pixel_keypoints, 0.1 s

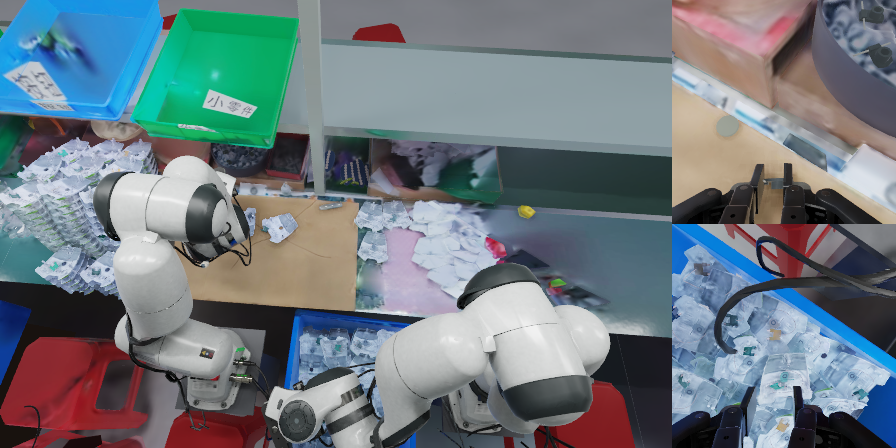R -69 501 968, 0 40 92, -46 -81 35, 35. L -417 -95 1256, -27 -13 95, 89 -41 20, 20. Camera 1155, 0 -40 -91

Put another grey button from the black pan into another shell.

R472776500478784502472758499 L380464471386460473380463476
